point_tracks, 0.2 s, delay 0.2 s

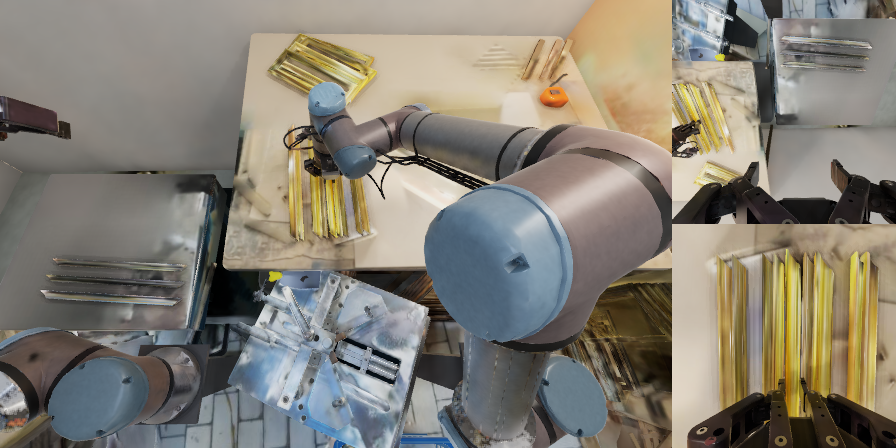R -22 -138 854, -1 36 93, -100 7 -4, 21. L -445 -137 423, -2 -6 100, -100 1 -2, 88. Camera 764, 1 -40 -92
0: (328.2, 154.5, 0.743)
1: (335.4, 177.6, 0.855)
2: (322.0, 178.4, 0.854)
10: (-79.0, 102.6, 0.304)
11: (0.2, 131.8, 0.423)
12: (73.7, 131.7, 0.424)

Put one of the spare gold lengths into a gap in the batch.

0: (327.6, 155.0, 0.748)
1: (331.5, 178.6, 0.860)
2: (324.9, 179.1, 0.859)
